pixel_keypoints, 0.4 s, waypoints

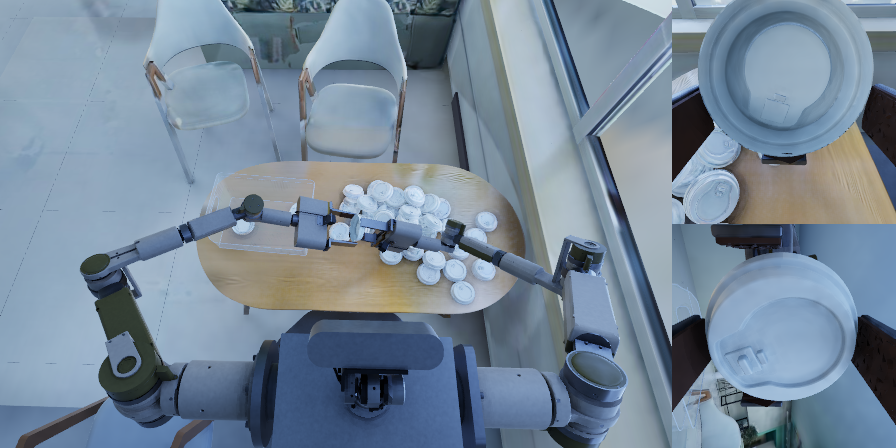R 67 14 1111, -94 -20 -27, 33 -39 -86, 78. L 47 17 1116, 94 16 29, -2 90 -43, 84. Camera 1268, -1 -43 -90

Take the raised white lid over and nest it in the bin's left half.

R559519500518512485526501516 L478497492517531492517483492
